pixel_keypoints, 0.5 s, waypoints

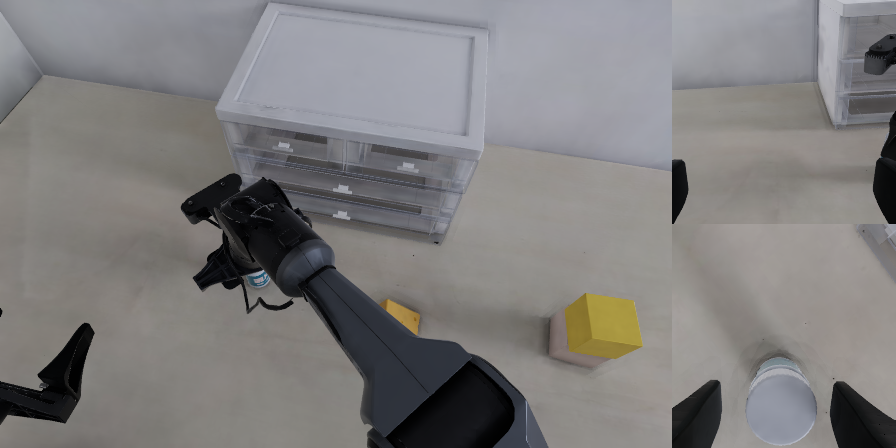R -126 51 632, -21 27 94, 78 -54 32, 59. L -318 109 453, 18 -70 69, 98 21 -5, 98. Camera 634, 0 -53 -85

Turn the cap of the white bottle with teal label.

R419524505395573506437532503
